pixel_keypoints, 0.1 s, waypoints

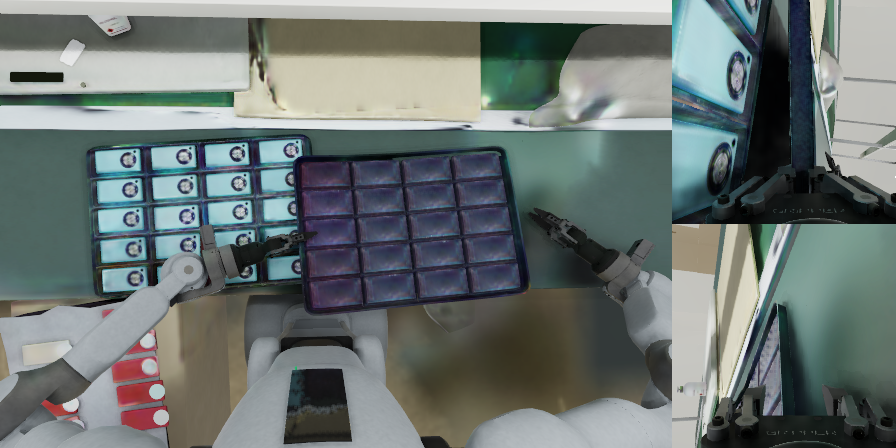R 497 -27 937, -72 -62 31, 25 19 95, 50. L -55 23 881, 92 -30 26, 22 -19 -96, 10. Camera 950, 5 -3 -100

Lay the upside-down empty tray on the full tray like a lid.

R724527510685480505678487498 L428540501478514507476516495
